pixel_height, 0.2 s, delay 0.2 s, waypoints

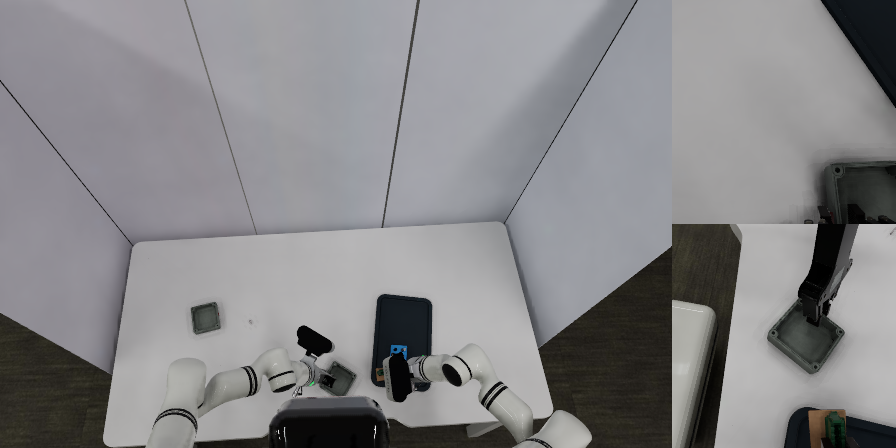R 132 1307 295, -36 91 18, -11 -24 97, 13. L -34 1376 300, 27 94 19, 84 -14 -53, 20. Camera 1401, 0 87 49, 100 0 0

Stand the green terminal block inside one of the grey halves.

R389371093500499500487 L326374025500501499501
